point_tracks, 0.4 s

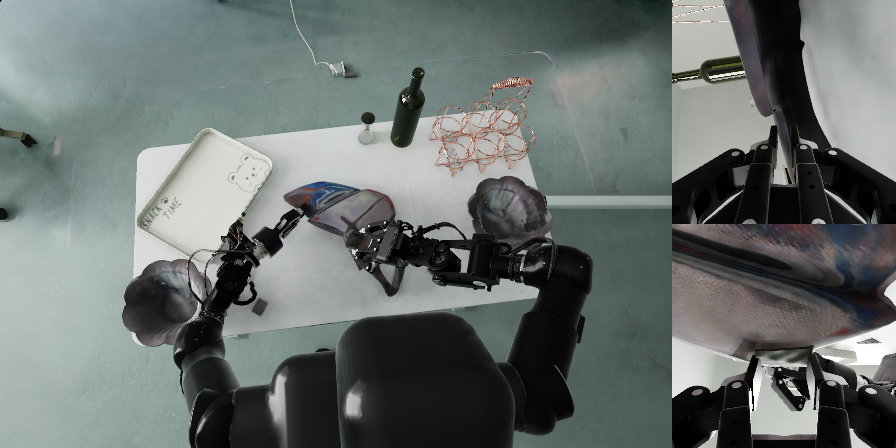R 47 44 1090, -71 -14 69, -38 90 -20, 38. L -89 -39 1161, 66 -64 39, -21 35 91, 14. Camera 1166, -1 -31 -95
0: (390.7, 249.5, 1.007)
1: (358.1, 230.9, 1.096)
2: (349.8, 251.1, 1.085)
10: (272.5, 237.9, 1.114)
11: (303.0, 212.1, 1.177)
12: (304.7, 207.4, 1.145)

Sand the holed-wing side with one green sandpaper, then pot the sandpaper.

0: (395.0, 248.5, 1.017)
1: (359.2, 234.0, 1.098)
2: (355.8, 240.6, 1.093)
10: (272.5, 239.6, 1.118)
11: (303.3, 213.8, 1.178)
12: (304.5, 211.0, 1.160)
